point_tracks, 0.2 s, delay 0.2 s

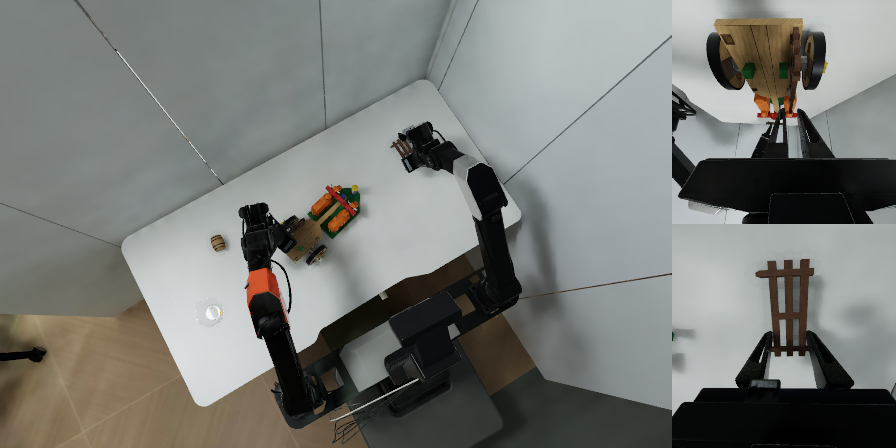R 246 -213 1494, -16 -11 98, 86 -51 8, 42. L -137 17 1357, 36 -15 92, -70 -69 17, 14. Camera 1462, 0 -22 -98
0: (424.9, 157.4, 1.376)
1: (403.9, 163.2, 1.491)
2: (420.0, 153.8, 1.497)
10: (269.5, 236.8, 1.246)
11: (285.6, 225.7, 1.360)
12: (293.6, 233.8, 1.354)

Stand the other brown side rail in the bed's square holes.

0: (423.2, 171.7, 1.359)
1: (406.8, 172.7, 1.475)
2: (411.4, 168.6, 1.476)
10: (269.5, 236.7, 1.246)
11: (285.6, 225.7, 1.360)
12: (293.6, 233.7, 1.354)
